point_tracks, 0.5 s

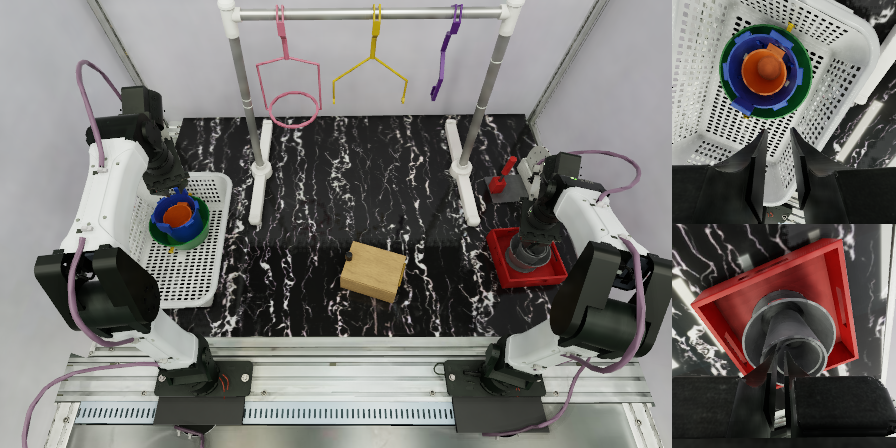R 443 42 857, 23 25 94, 95 15 -27, 7. L -353 -76 799, -22 11 97, 91 -35 24, 20. Camera 850, -2 -51 -86
0: (542.7, 230.1, 0.745)
1: (521.2, 241.4, 0.861)
2: (533.7, 243.2, 0.854)
10: (158.7, 175.6, 0.682)
11: (181.8, 185.9, 0.804)
12: (163.0, 191.9, 0.794)

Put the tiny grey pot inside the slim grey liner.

0: (556.8, 216.5, 0.681)
1: (532.3, 230.4, 0.798)
2: (545.9, 232.3, 0.790)
10: (159.0, 175.2, 0.683)
11: (188.8, 183.8, 0.808)
12: (155.8, 194.2, 0.790)
